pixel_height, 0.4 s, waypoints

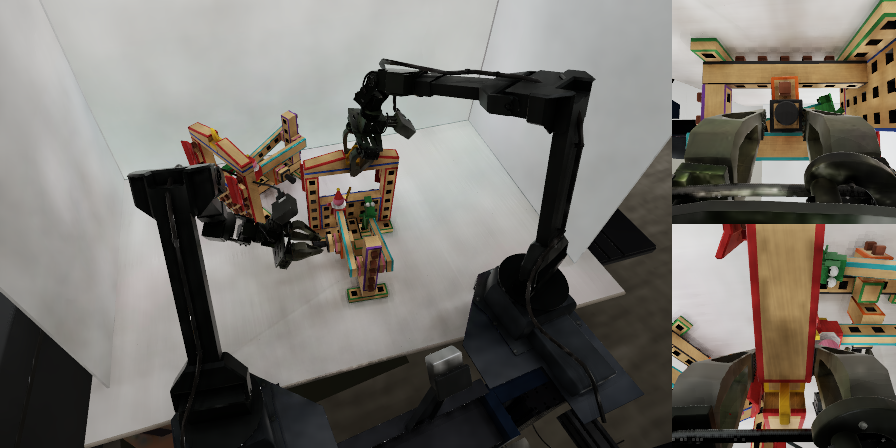R 32 610 699, -25 97 -5, 18 0 -98, 44. L -50 726 554, 86 49 14, -16 0 99, 30. Camera 828, -1 76 65, 100 1 0

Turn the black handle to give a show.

R358150264498501499501 L295235146499500497521
